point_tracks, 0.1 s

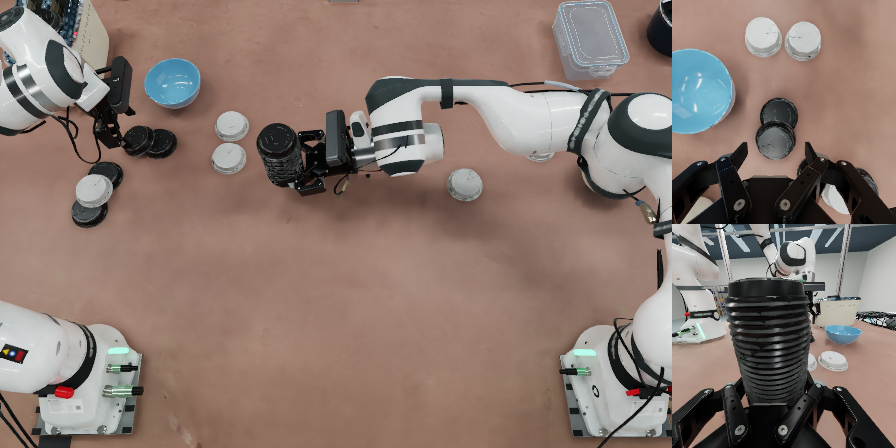R -124 -127 1074, -96 11 25, -1 -93 37, 84. L -480 -217 1132, 22 36 90, 8 92 -39, 88. Camera 1034, -1 -36 -93
0: (332.1, 159.1, 1.044)
1: (279.4, 188.1, 1.054)
2: (280.9, 146.4, 1.093)
10: (96.4, 100.6, 1.023)
11: (128.8, 151.1, 1.111)
12: (132.9, 111.9, 1.153)

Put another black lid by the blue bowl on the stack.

0: (332.1, 159.1, 1.044)
1: (279.4, 185.7, 1.056)
2: (280.8, 148.5, 1.091)
10: (94.9, 100.8, 1.034)
11: (127.6, 151.1, 1.120)
12: (133.5, 112.3, 1.163)
